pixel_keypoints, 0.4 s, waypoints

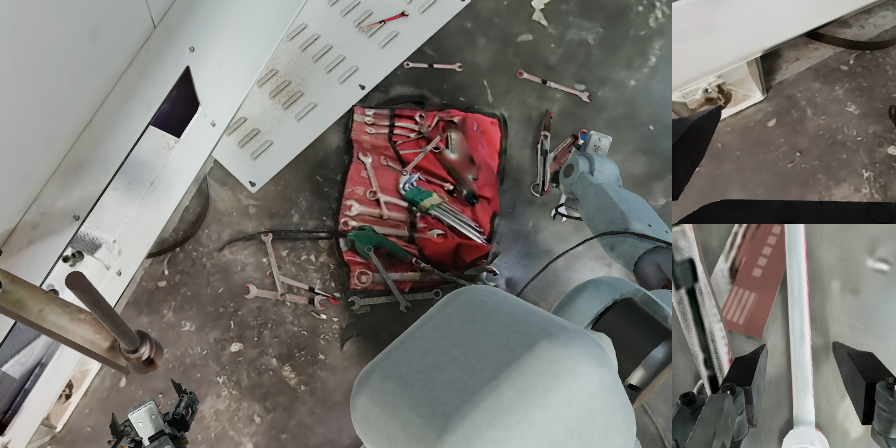R 481 -78 1727, 15 0 99, 93 34 -14, 44. L -310 276 1340, -44 -41 80, 85 -49 21, 101. Camera 1587, 0 -38 -93

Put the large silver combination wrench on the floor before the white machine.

R738441501717438501744451501
